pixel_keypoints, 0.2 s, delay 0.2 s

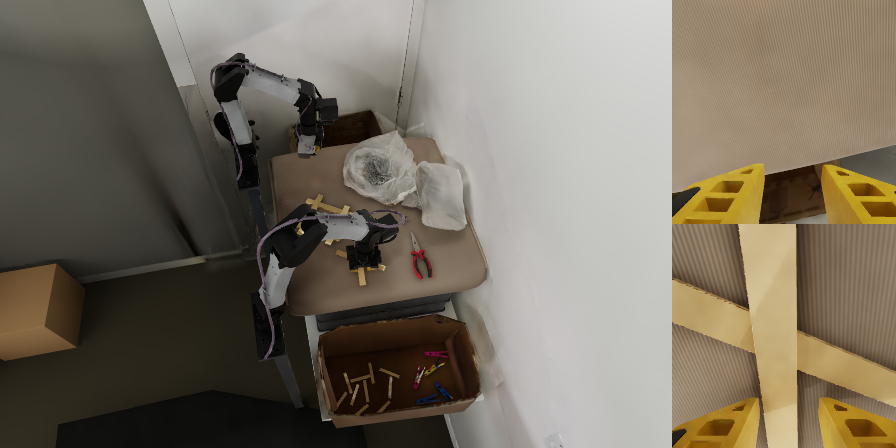R 83 137 1393, 0 55 84, 100 -6 4, 31. L -95 -275 1598, -1 55 84, -100 -6 2, 31. Camera 1262, 0 -54 -84

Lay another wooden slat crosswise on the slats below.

R527539505516569504534567505 L473351500466386500483388500
